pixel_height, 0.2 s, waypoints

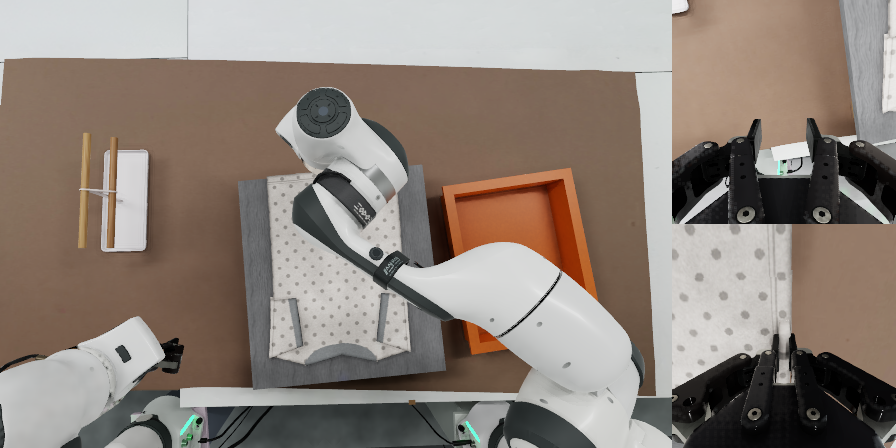R -9 781 178, 0 100 0, -8 0 100, 12. L -295 645 -151, 0 100 0, 99 0 -17, 44. Camera 884, 1 100 9, 100 -1 0

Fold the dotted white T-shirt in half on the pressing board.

R328174133498500500489 L160343239500500500499
